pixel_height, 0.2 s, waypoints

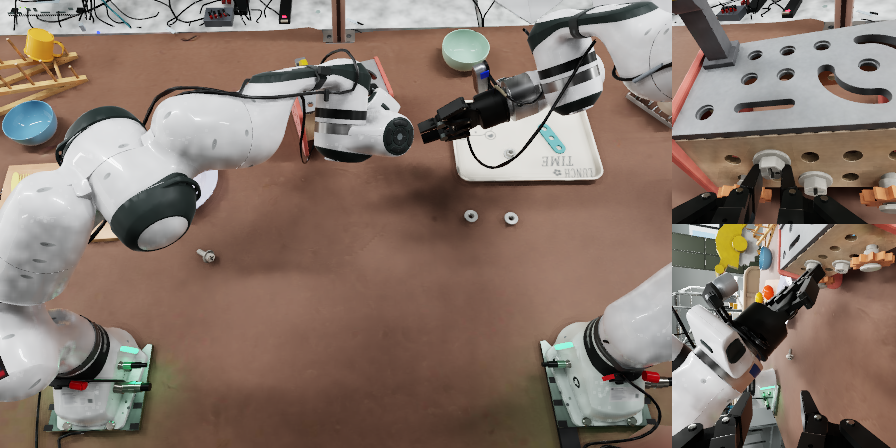R 176 822 622, -93 32 -18, 30 94 15, 45. L -17 930 734, -33 70 64, 94 18 29, 19. Camera 1049, -2 90 44, 100 2 0

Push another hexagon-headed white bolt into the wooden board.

R425133227500500500501 L338124119501501500481
